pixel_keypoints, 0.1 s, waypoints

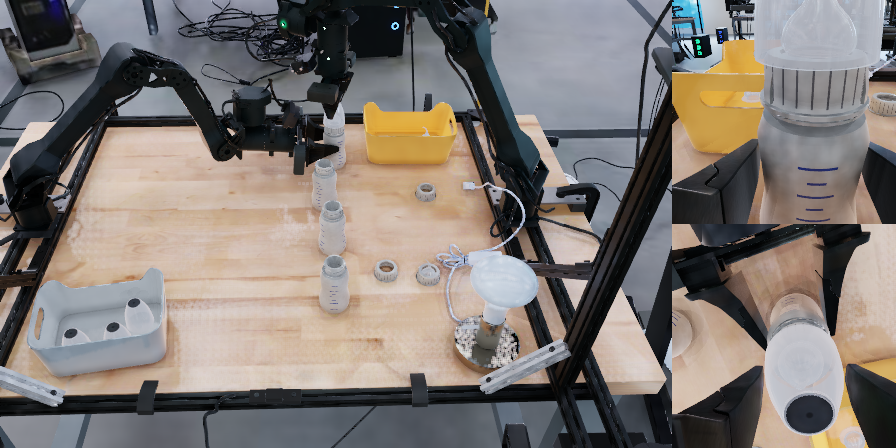R -5 -235 1251, 1 75 67, 22 -65 73, 41. L -6 -175 1304, 99 3 13, 7 67 -74, 46. Camera 813, 1 -74 -68

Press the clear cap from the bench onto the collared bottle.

R497249502496334514499328490 L441374500497382513497374487
